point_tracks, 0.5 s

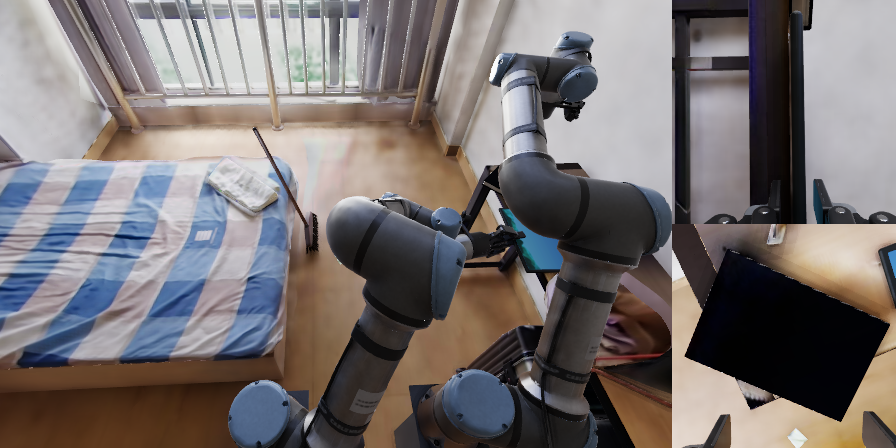R 584 -250 1031, -1 63 77, -35 72 -60, 88. L 543 41 962, 98 -15 13, 1 -63 -78, 26. Camera 769, 1 -63 -77
0: (537.3, 111.7, 0.938)
1: (519.0, 136.3, 1.063)
2: (518.6, 155.7, 0.998)
10: (481.3, 244.1, 0.945)
11: (521.8, 233.2, 0.944)
12: (514.9, 242.3, 0.979)

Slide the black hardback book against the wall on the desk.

0: (537.3, 111.7, 0.938)
1: (519.1, 136.3, 1.063)
2: (518.6, 155.7, 0.998)
10: (482.1, 242.5, 0.939)
11: (520.9, 234.2, 0.948)
12: (517.8, 238.3, 0.963)
